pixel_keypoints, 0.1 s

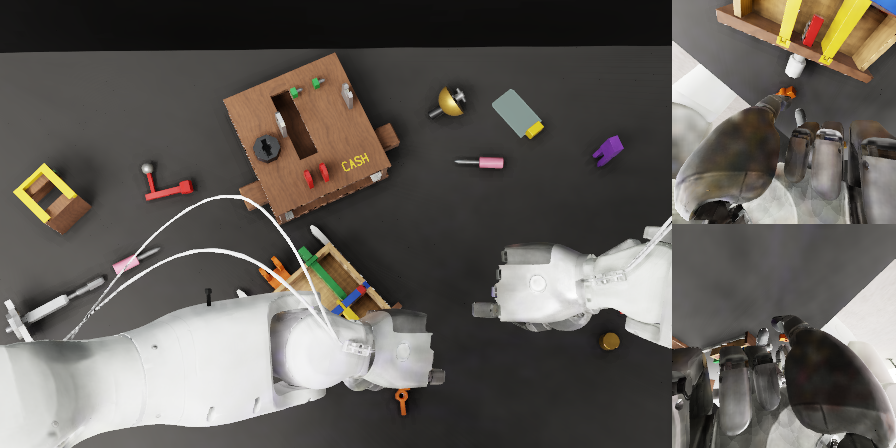R 207 111 935, -6 24 97, 93 38 -3, 13, tips -46 -81 192, -42 -99 190, -23 -75 100, -5 -78 94, 15 -85 83. L 83 191 958, 8 27 96, 97 -26 -1, 16, tips -39 85 193, -38 107 192, -17 77 102, 2 78 96, 21 80 84. Camera 1026, 0 -23 -97

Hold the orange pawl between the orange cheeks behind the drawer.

R698613500653625500682643500t500499500i500501500 L579730504585734506554743503t500501500i500499500m500500500
